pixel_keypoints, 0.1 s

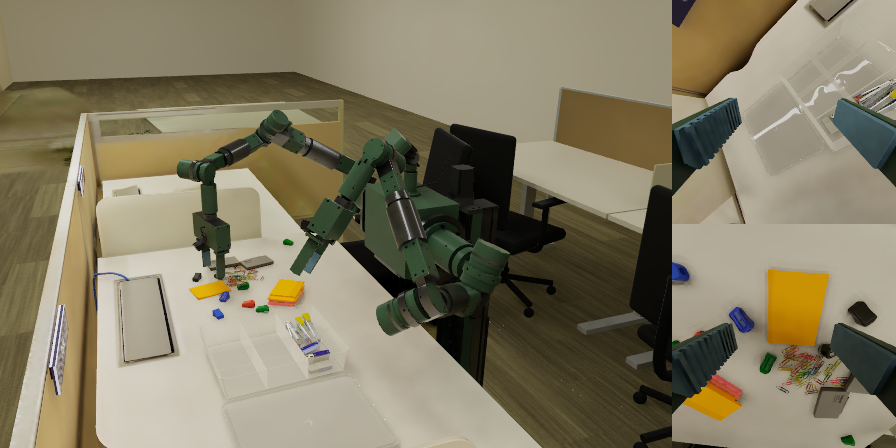R -353 126 1732, -1 94 34, -59 -28 76, 86. L -68 89 1250, -53 85 6, 18 4 98, 86. Base. Head -18 46. Camera 791, 0 -94 -34

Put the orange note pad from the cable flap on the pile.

R369514506380582504365560510 L498491500473563500462565500 E500500
